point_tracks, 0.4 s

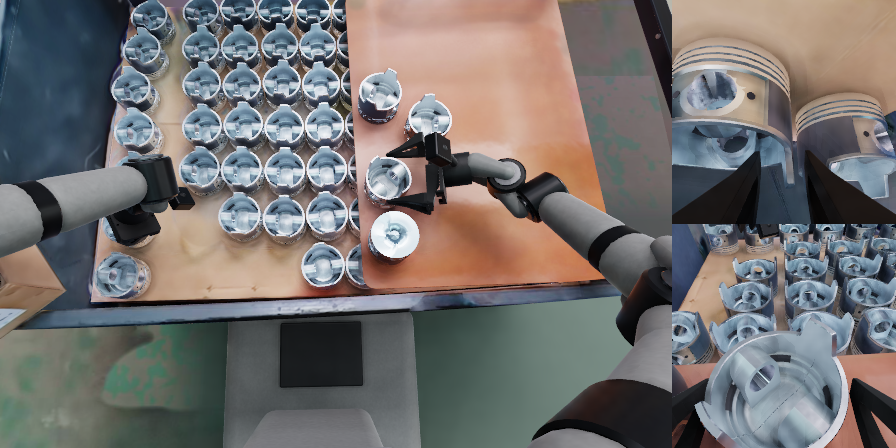R 105 -84 714, -94 9 34, 1 -96 28, 88. L -396 21 741, -46 49 74, 52 82 -23, 28. Camera 810, 2 -23 -97
0: (461.8, 169.1, 0.673)
1: (394.1, 205.9, 0.699)
2: (392.4, 151.0, 0.729)
10: (132.2, 201.3, 0.653)
11: (132.7, 245.7, 0.736)
12: (122.6, 224.9, 0.747)

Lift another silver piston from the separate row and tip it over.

0: (495.7, 156.2, 0.622)
1: (421.3, 197.0, 0.648)
2: (418.3, 137.5, 0.678)
10: (135.9, 203.5, 0.664)
11: (133.0, 241.2, 0.750)
12: (128.9, 232.6, 0.755)
